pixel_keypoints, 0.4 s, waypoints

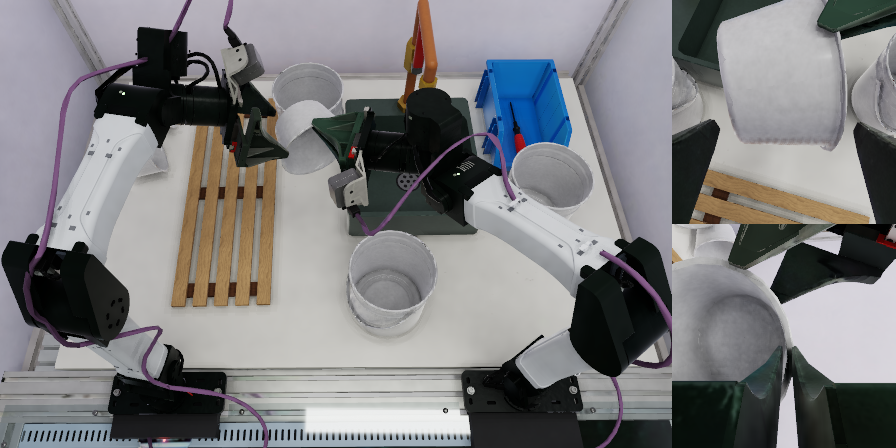R -27 -147 785, -96 -13 23, -11 -61 -79, 5. L -95 -149 811, 91 -4 42, 27 81 -52, 87. Camera 943, -1 -48 -88

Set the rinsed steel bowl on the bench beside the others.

R561368501485364498483349503 L371358516454400514439328517
